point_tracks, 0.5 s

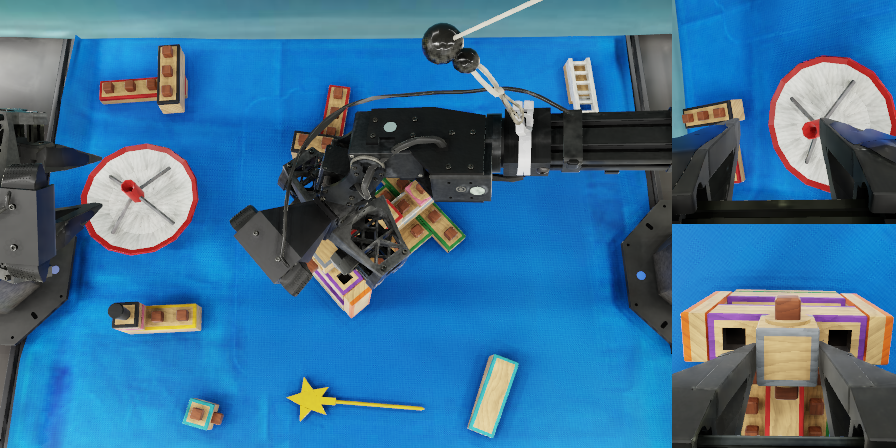R -8 27 671, -19 45 87, -65 -72 23, 31. L -245 -40 599, 53 -15 84, -8 97 22, 43. Camera 791, -2 -30 -95
0: (351.2, 195.2, 0.566)
1: (343.6, 264.3, 0.665)
2: (314.3, 231.4, 0.677)
10: (-32.2, 196.8, 0.498)
11: (92.9, 214.3, 0.606)
12: (92.2, 152.6, 0.592)

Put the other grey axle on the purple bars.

0: (351.1, 195.6, 0.568)
1: (348.1, 268.4, 0.665)
2: (312.0, 227.8, 0.680)
10: (-32.4, 196.9, 0.498)
11: (92.9, 214.9, 0.606)
12: (92.2, 152.1, 0.591)
